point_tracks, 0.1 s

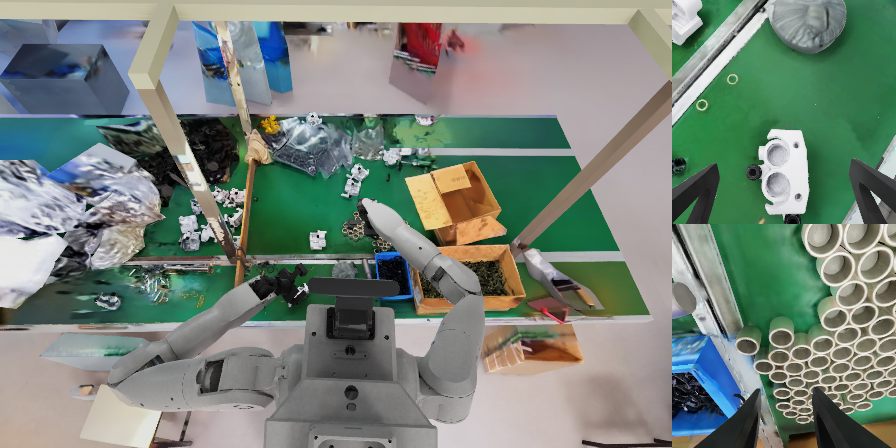R 168 44 1524, 23 52 82, 11 -85 51, 35. L -144 238 1379, 44 12 89, 62 68 -40, 89. Camera 1422, 2 -51 -86
0: (371.4, 219.3, 1.425)
1: (375.2, 240.0, 1.510)
2: (375.9, 228.7, 1.538)
10: (280.4, 287.2, 1.272)
11: (306.8, 296.9, 1.357)
12: (290.5, 275.5, 1.400)

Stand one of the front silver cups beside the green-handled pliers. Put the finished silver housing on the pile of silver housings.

0: (370.9, 221.8, 1.433)
1: (374.7, 242.5, 1.517)
2: (375.5, 231.2, 1.546)
10: (279.6, 288.5, 1.279)
11: (306.0, 298.4, 1.363)
12: (289.9, 277.1, 1.408)
